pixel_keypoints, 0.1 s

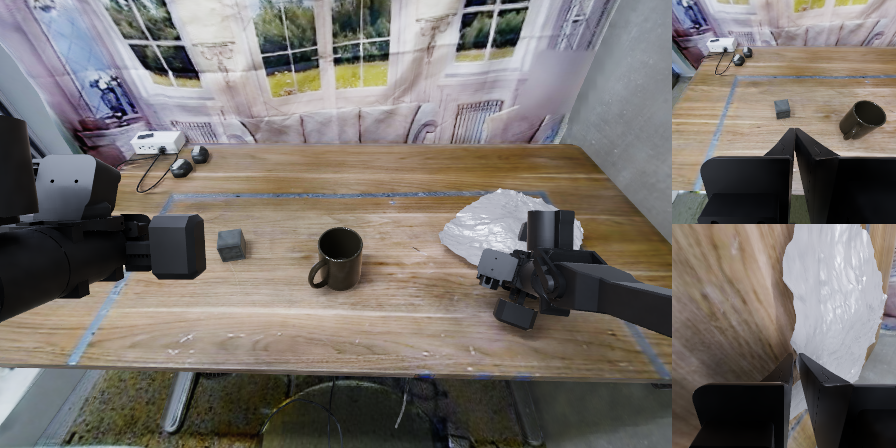R 362 97 619, 28 8 96, 30 -95 -1, 4. L -224 13 371, 0 -14 99, 100 0 0, 0. Camera 572, -1 -69 -73

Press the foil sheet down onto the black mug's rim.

R698562434672563448675549449
